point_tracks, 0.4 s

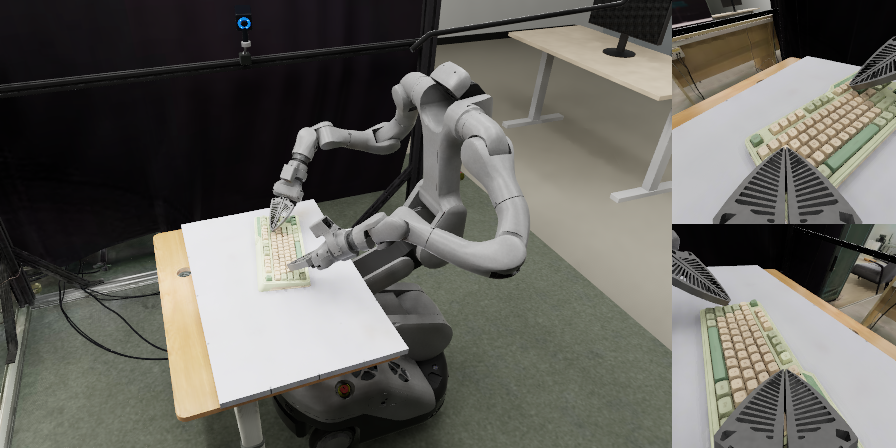R -209 13 1745, -33 91 -24, -94 -30 15, 0. L -134 128 1577, -75 33 57, 43 -41 80, 0. Camera 1074, 0 -83 -56
0: (286.2, 195.5, 1.774)
1: (276.2, 228.7, 1.743)
2: (270.7, 226.9, 1.746)
10: (320.8, 254.3, 1.508)
11: (293.4, 264.7, 1.585)
12: (290.1, 267.8, 1.569)

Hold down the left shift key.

0: (286.2, 195.5, 1.774)
1: (276.2, 228.7, 1.743)
2: (270.7, 226.8, 1.746)
10: (325.7, 258.3, 1.516)
11: (298.5, 268.5, 1.594)
12: (295.2, 271.7, 1.578)
